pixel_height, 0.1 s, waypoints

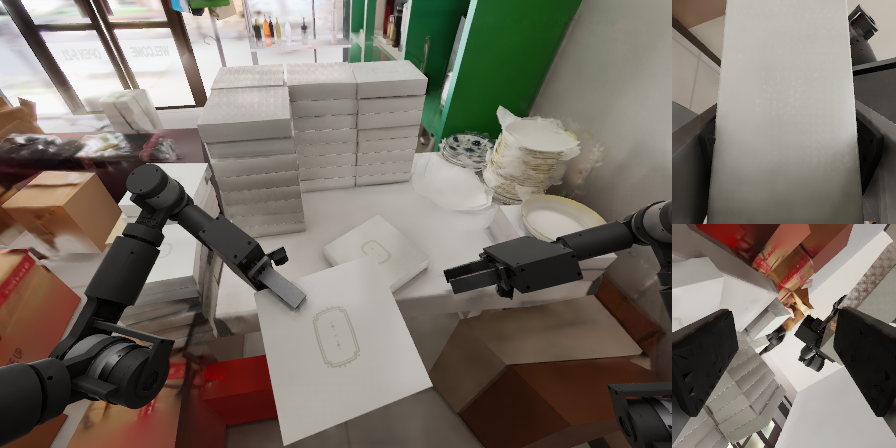R 214 436 311, -92 38 -6, -19 -60 -77, 55. L -62 396 242, 79 15 -59, -2 -96 -28, 43. Base. Head 0 44. Camera 614, 0 69 72, 100 0 0

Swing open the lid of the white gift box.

R443289195469497510501 L297302218500500500493 B500500500 E500499
